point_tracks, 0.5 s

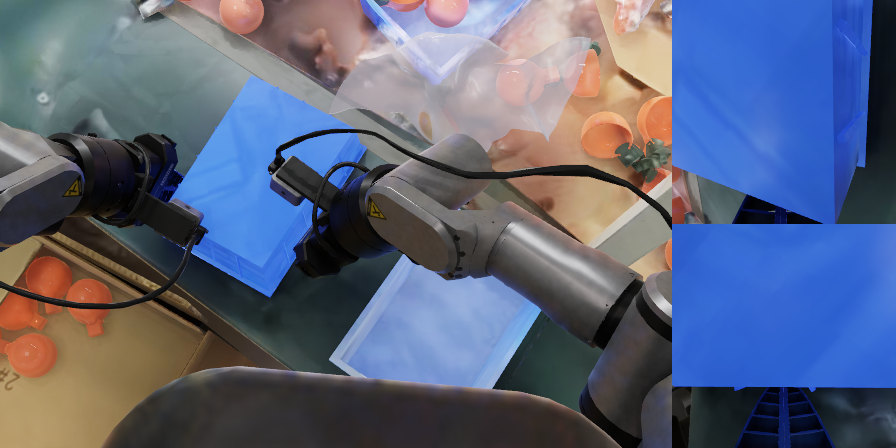R -43 33 943, -48 20 85, 55 -69 47, 0. L -205 -49 964, 37 2 93, -48 86 18, 0. Camera 932, 0 -30 -95
0: (348.3, 231.2, 0.841)
1: (298.3, 254.9, 0.939)
2: (307.0, 243.9, 0.948)
10: (122.5, 180.1, 0.852)
11: (177.5, 193.3, 0.966)
12: (184.2, 180.2, 0.962)

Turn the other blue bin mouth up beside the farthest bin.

0: (344.3, 225.4, 0.826)
1: (292.3, 248.5, 0.924)
2: (301.2, 237.3, 0.933)
10: (125.1, 177.8, 0.841)
11: (182.1, 192.2, 0.953)
12: (189.0, 179.0, 0.949)
